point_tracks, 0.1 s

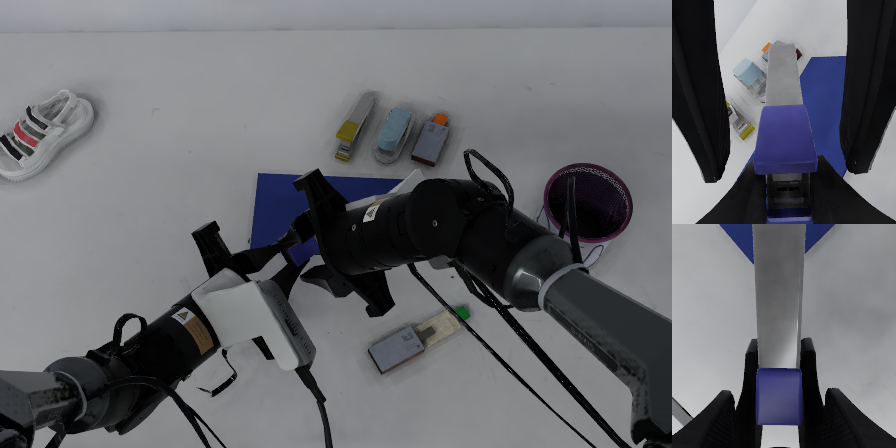R -33 29 825, -57 16 80, 48 86 18, 36. L -49 32 858, 63 -49 60, 48 85 19, 18. Camera 868, 0 -44 -90
0: (378.5, 236.0, 0.729)
1: (288.2, 229.5, 0.820)
2: (316.4, 278.4, 0.830)
10: (200.8, 322.9, 0.785)
11: (296.5, 272.0, 0.861)
12: (277.9, 240.2, 0.854)

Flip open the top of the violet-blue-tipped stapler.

0: (375.7, 237.2, 0.730)
1: (286.8, 233.5, 0.822)
2: (312.7, 277.7, 0.831)
10: (200.8, 322.9, 0.785)
11: (292.8, 265.8, 0.860)
12: (281.5, 246.4, 0.856)
